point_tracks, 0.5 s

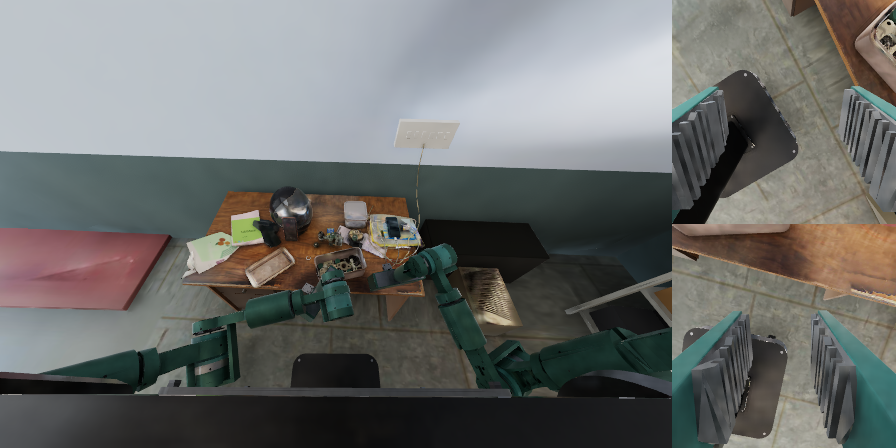R 174 213 780, -6 39 92, 98 -16 13, 28. L -72 261 741, -22 48 85, 52 -68 52, 54. Base. Camera 1084, 0 -61 -79
0: (394.8, 278.2, 0.669)
1: (378.3, 284.9, 0.776)
2: (390.9, 282.2, 0.783)
10: (320.5, 293.6, 0.639)
11: (321.0, 291.8, 0.760)
12: (308.5, 310.7, 0.721)
base: (0.000, 0.000, 0.000)

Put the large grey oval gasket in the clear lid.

0: (394.8, 278.2, 0.669)
1: (378.4, 284.8, 0.777)
2: (390.8, 282.2, 0.782)
10: (320.5, 293.6, 0.638)
11: (321.1, 291.7, 0.760)
12: (308.5, 310.6, 0.721)
base: (0.023, -0.009, 0.000)
